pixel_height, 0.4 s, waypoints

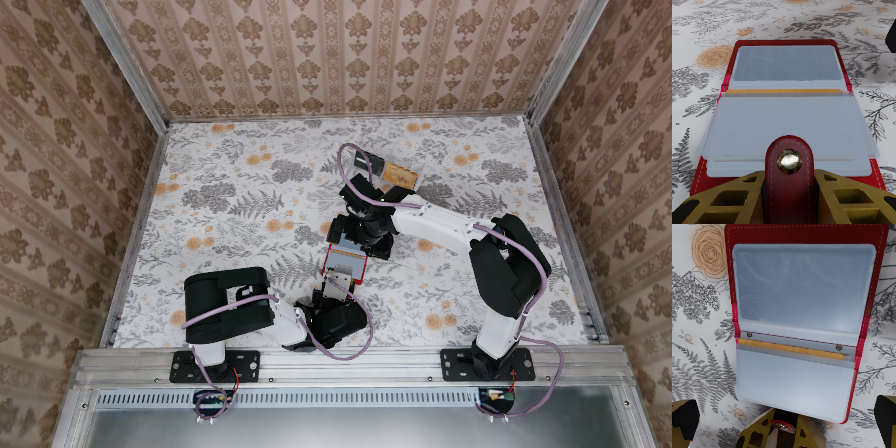R 16 877 430, -31 94 10, 92 33 -20, 94. L -20 937 367, 20 42 88, 97 3 -24, 21. Camera 954, -3 87 49, 100 3 0

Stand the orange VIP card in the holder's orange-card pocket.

R348242075504504478501 L342280019500500498479
